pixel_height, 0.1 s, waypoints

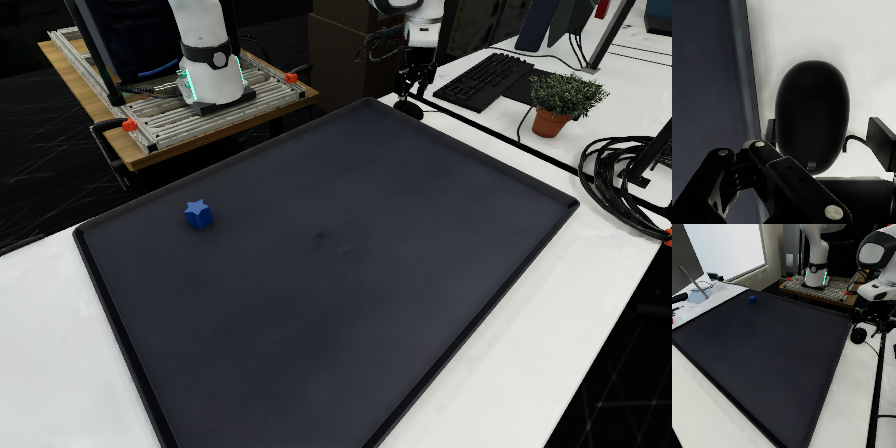R 223 436 890, 0 100 0, 77 0 63, 70. Camera 467, 2 73 69, 100 -3 0

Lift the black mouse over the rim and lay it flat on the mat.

R410105024500499501499
